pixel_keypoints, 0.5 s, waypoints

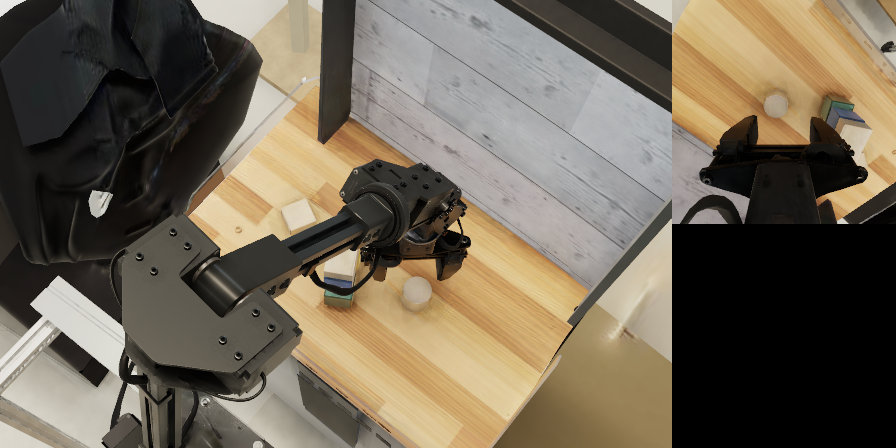R 73 41 851, 0 41 91, -100 4 -1, 51. Camera 882, 0 -39 -92

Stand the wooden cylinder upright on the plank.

R591539560616597554544606553
